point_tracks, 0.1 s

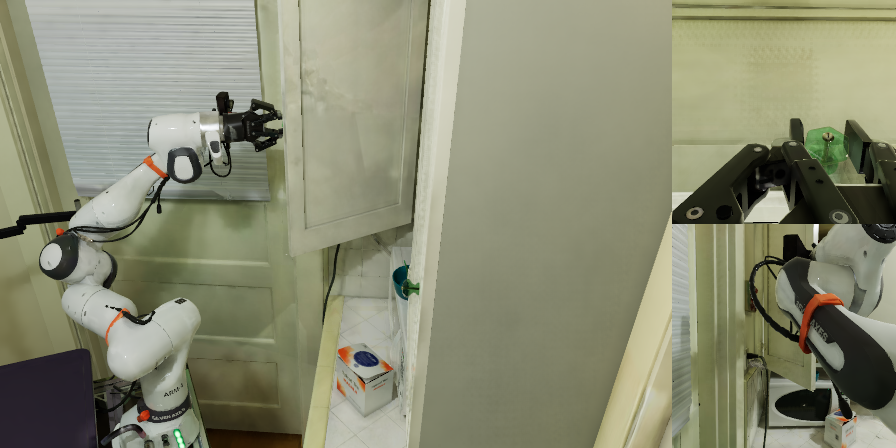R -121 -255 1636, 99 -9 13, 0 -83 -55, 33. Camera 1396, 0 -84 -54
0: (240.5, 126.8, 1.620)
1: (288.6, 132.9, 1.650)
2: (287.7, 113.9, 1.621)

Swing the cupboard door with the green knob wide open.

0: (235.0, 120.5, 1.654)
1: (281.9, 121.0, 1.676)
2: (281.5, 113.7, 1.665)
